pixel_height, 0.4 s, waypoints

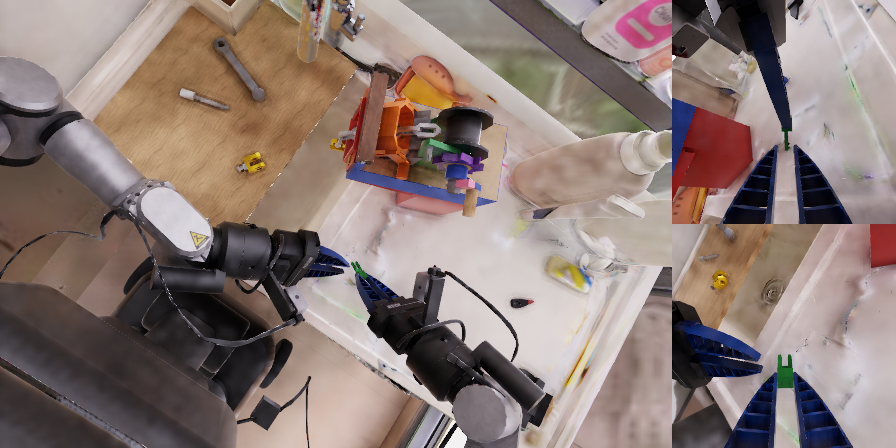R 158 685 -48, -45 66 60, 85 53 5, 15. L 113 682 -19, 91 39 -14, -39 69 -62, 15. Camera 743, 15 98 8, 99 -15 0

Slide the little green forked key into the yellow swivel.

R363281058500500500485 L339264060501500500499
